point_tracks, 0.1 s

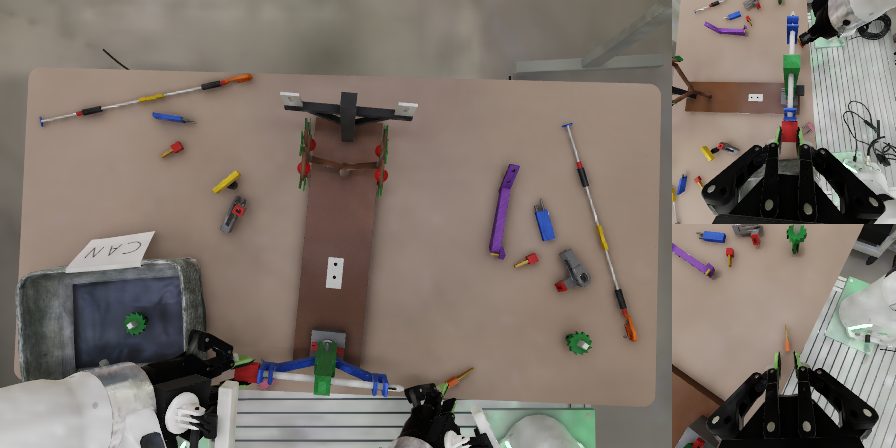R 189 300 788, 46 -22 86, 49 87 -4, 27. L -134 206 631, 51 8 85, -11 99 -3, 26. Camera 852, -2 -2 -100
0: (424.6, 441.1, 0.684)
1: (437.9, 385.3, 0.788)
2: (451.4, 409.0, 0.787)
10: (167.8, 392.6, 0.529)
11: (237.7, 388.7, 0.630)
12: (241.4, 355.4, 0.632)

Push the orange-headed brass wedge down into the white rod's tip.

0: (428.5, 432.8, 0.706)
1: (441.0, 378.9, 0.809)
2: (454.3, 402.1, 0.808)
10: (167.8, 392.5, 0.529)
11: (238.7, 379.5, 0.631)
12: (240.4, 364.6, 0.631)
